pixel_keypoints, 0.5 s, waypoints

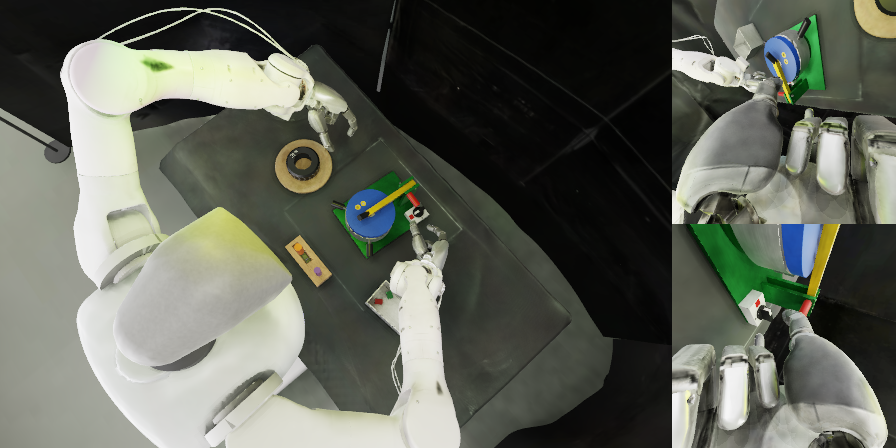R 238 11 1056, -29 -63 72, -83 -21 -52, 49, tips -55 -67 201, -51 -125 200, -27 -77 97, -7 -79 92, 11 -87 82. L 3 -215 951, 15 66 73, 62 -64 45, 60, tips -55 60 198, -56 132 198, -27 78 99, -5 80 94, 13 85 84. Camera 1119, -2 -24 -97

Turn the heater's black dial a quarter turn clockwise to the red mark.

R628581413614534426592526415t497507501i497492500 L494310500510363498492386502t500500500i500500500r500500500
